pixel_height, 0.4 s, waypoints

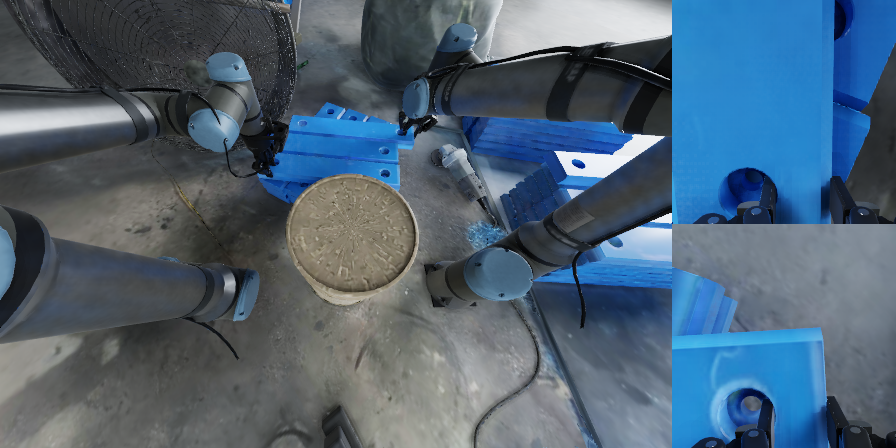R 299 525 633, 2 99 15, 99 0 -14, 36. L -222 526 449, 0 100 0, -13 0 -99, 38. Camera 630, 1 91 42, 100 -1 0

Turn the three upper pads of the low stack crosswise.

R410136105500502500464 L271170105500500500463
